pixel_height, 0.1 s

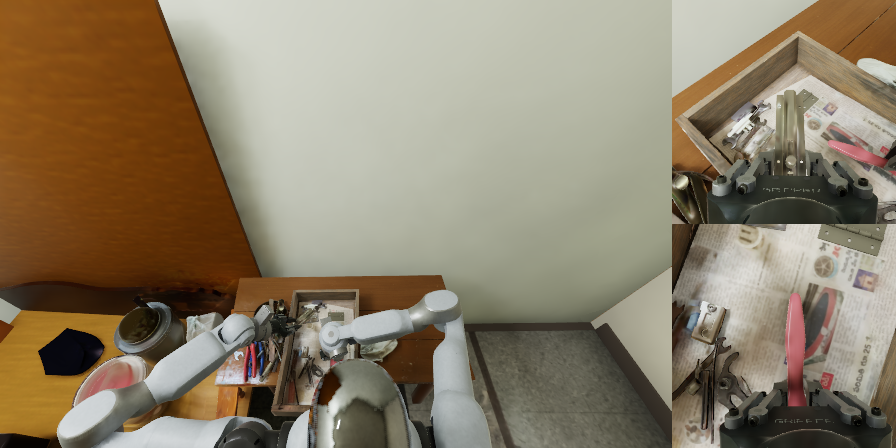R -38 1165 389, -4 99 13, 96 0 30, 18. L -172 1047 480, 51 74 44, 65 0 -76, 32. Camera 1208, -1 71 70, 100 2 0

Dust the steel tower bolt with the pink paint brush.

R332349095506495503482 L298323161500500500468
